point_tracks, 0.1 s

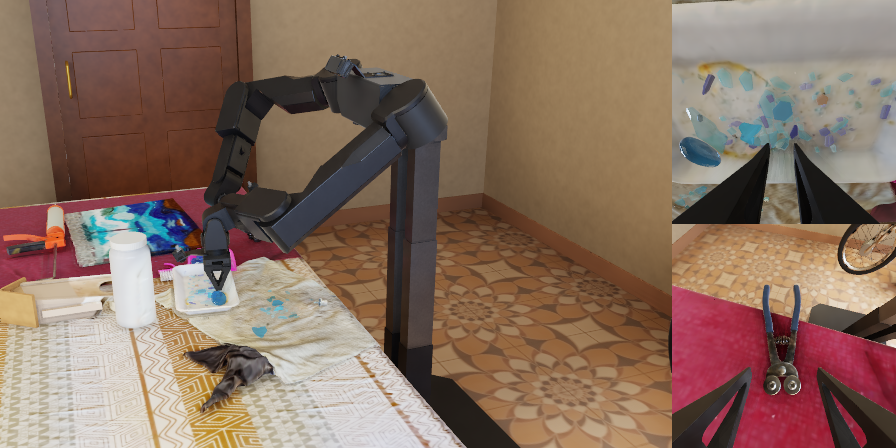R -244 14 2191, 55 52 65, 62 27 -74, 74. L -300 153 1856, 0 94 35, -20 -34 92, 26. Base. Camera 805, 0 -94 -34
0: (229.0, 207.3, 2.113)
1: (246.7, 224.4, 2.226)
2: (263.4, 233.0, 2.157)
10: (215.3, 240.1, 1.815)
11: (217.7, 280.2, 1.878)
12: (218.7, 287.7, 1.835)
base: (0.000, 0.000, 0.000)

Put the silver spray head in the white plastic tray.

0: (229.0, 207.3, 2.113)
1: (246.6, 224.3, 2.227)
2: (263.5, 233.0, 2.156)
10: (219.6, 235.4, 1.818)
11: (223.2, 275.2, 1.882)
12: (224.3, 282.9, 1.839)
